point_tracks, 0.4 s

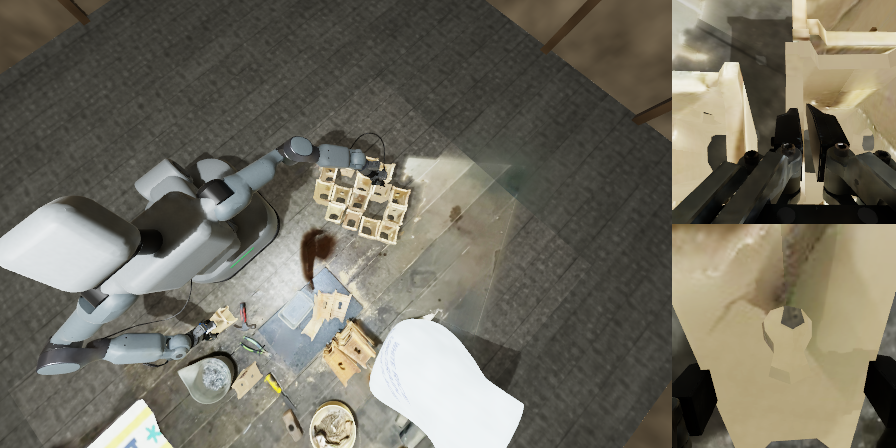R -704 594 1321, 2 15 99, 66 74 -13, 80. L 289 -230 1360, 63 32 71, -26 94 -20, 7. Camera 1449, 0 -17 -98
0: (202.2, 333.1, 1.202)
1: (209.6, 319.6, 1.327)
2: (219.9, 333.2, 1.314)
10: (374.2, 176.1, 1.275)
11: (383.9, 187.7, 1.357)
12: (384.9, 183.5, 1.362)

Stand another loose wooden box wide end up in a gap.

0: (202.2, 333.2, 1.202)
1: (211.8, 322.4, 1.324)
2: (217.7, 330.4, 1.317)
10: (374.2, 176.3, 1.279)
11: (384.0, 187.3, 1.362)
12: (384.7, 184.2, 1.366)
